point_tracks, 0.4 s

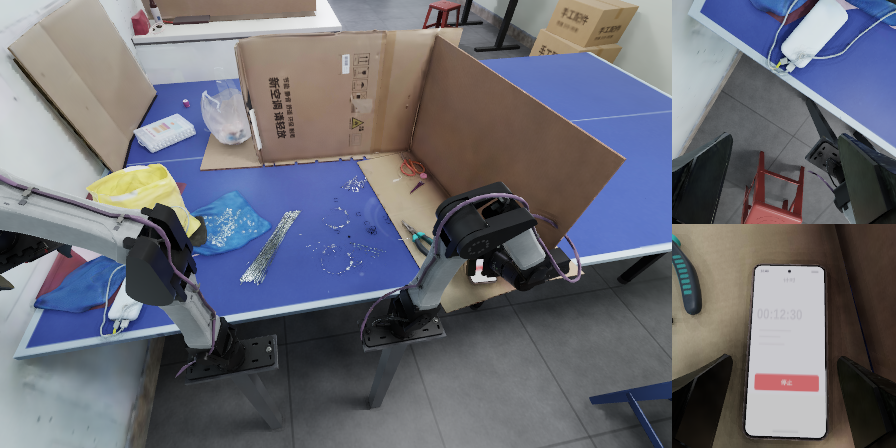R 411 98 907, -10 -32 94, 99 -10 7, 87. L -526 74 555, -38 27 88, 71 -53 47, 87. Camera 793, 0 -67 -75
0: (505.0, 278.6, 0.795)
1: (461.7, 260.2, 0.904)
2: (497.5, 256.2, 0.911)
10: (-3.2, 253.4, 0.449)
11: (69.2, 248.8, 0.580)
12: (-1.2, 285.1, 0.530)

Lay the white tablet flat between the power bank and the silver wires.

0: (501.3, 283.6, 0.809)
1: (459.7, 265.1, 0.919)
2: (495.4, 261.9, 0.926)
10: (-3.1, 253.4, 0.449)
11: (69.4, 248.7, 0.580)
12: (-1.0, 284.9, 0.530)
